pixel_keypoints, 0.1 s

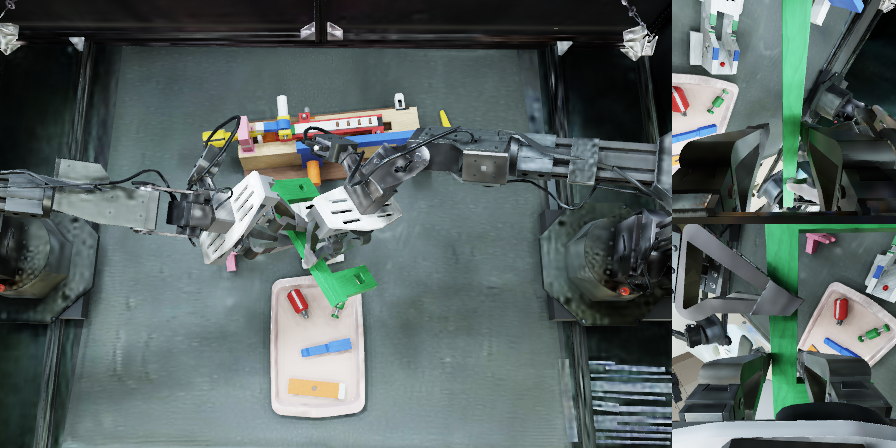R -25 44 792, -58 58 58, 65 -10 75, 23. L -56 13 817, 75 10 65, 58 -59 -56, 25. Camera 993, 1 -25 -97

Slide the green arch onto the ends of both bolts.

R536465489475545499484542478 L386500498465506506458519489
